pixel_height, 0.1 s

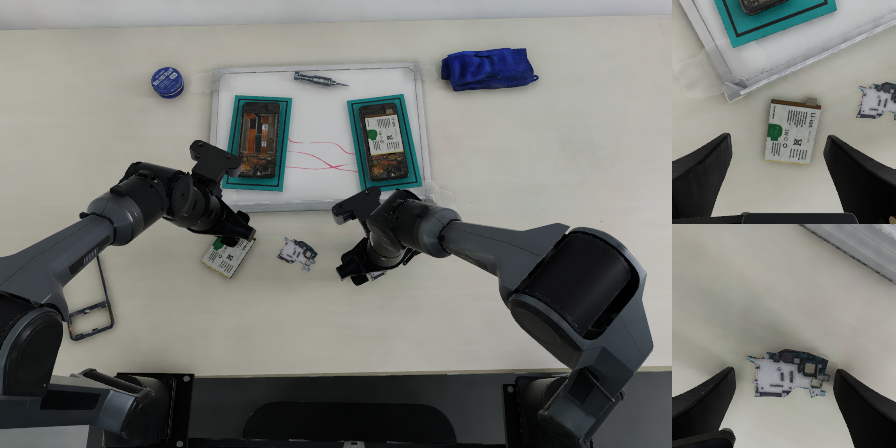R 66 836 231, -2 100 3, 88 0 47, 80. L -200 776 278, 4 99 11, 90 1 -43, 75. Camera 847, -1 94 33, 100 1 0

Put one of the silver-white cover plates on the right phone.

R381261005500500500499 L217233069499505500501
